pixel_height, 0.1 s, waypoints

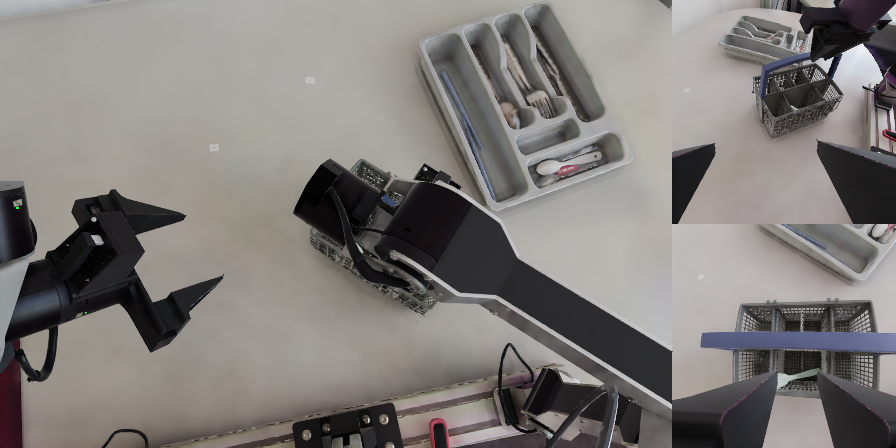R 75 524 127, 9 95 31, 85 9 -52, 33. L -157 468 94, 59 70 40, 57 -1 -82, 87. Camera 761, 0 97 26, 100 0 0

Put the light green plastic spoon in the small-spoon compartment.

R366245202499500498499 L194250292501499500500
